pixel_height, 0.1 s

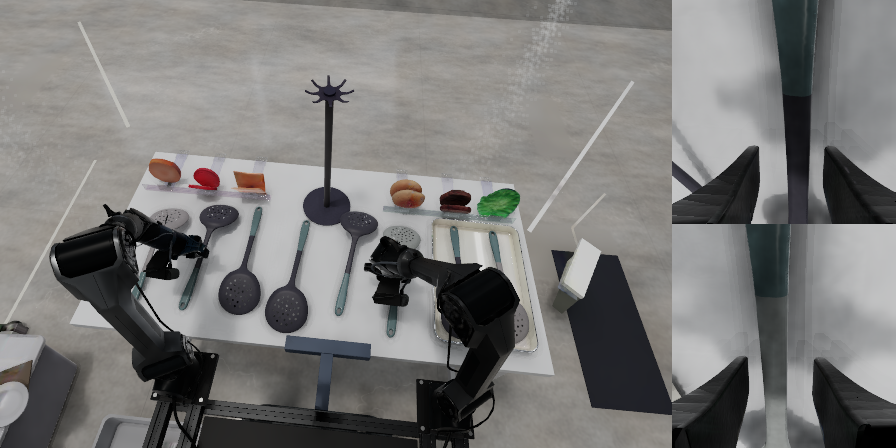R 181 880 405, 26 94 22, -96 22 20, 35. L -346 871 462, 37 91 18, -91 32 27, 35. Camera 913, 2 84 54, 100 -3 0

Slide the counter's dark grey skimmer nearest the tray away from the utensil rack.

R397273061501503497501 L199246077513544507501
